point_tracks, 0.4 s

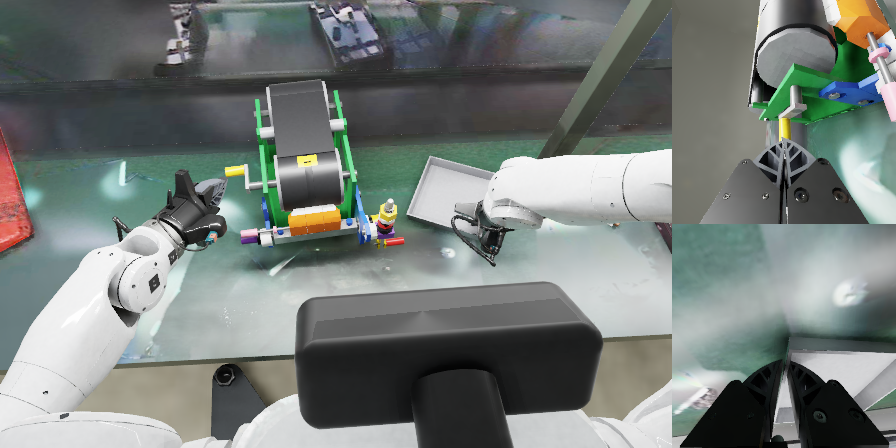R 311 -7 978, 8 18 98, -97 -23 13, 5. L -207 -75 848, 37 -59 72, 6 79 61, 0. Camera 872, 0 -50 -87
0: (499.8, 208.5, 0.860)
1: (491.0, 222.1, 0.976)
2: (478.9, 219.4, 0.979)
10: (181.3, 221.5, 0.762)
11: (222.7, 187.4, 0.854)
12: (220.4, 178.1, 0.842)

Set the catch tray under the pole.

0: (505.8, 225.8, 0.816)
1: (494.9, 237.7, 0.932)
2: (484.7, 235.6, 0.934)
10: (181.3, 221.4, 0.761)
11: (222.7, 187.4, 0.854)
12: (220.4, 178.1, 0.842)
